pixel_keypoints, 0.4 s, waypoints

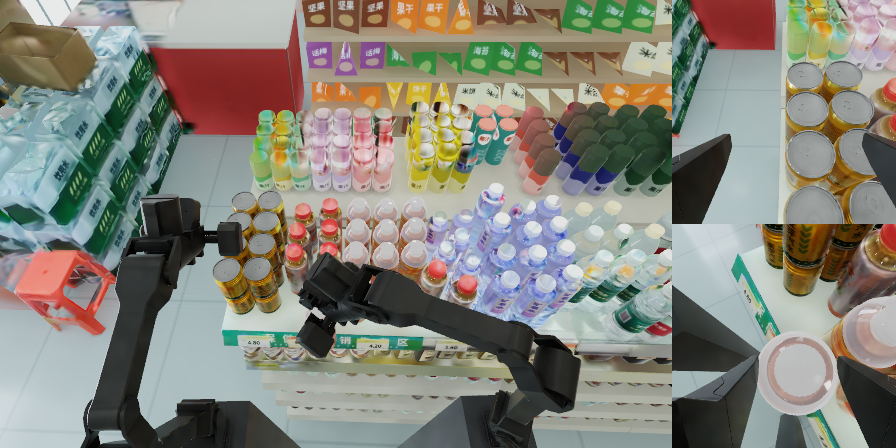R -36 179 791, -48 28 83, 49 -71 51, 48. L -271 11 799, 3 -26 96, 100 0 -3, 86. Camera 943, -2 -57 -82

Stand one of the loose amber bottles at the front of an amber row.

R575618504535635516540619489
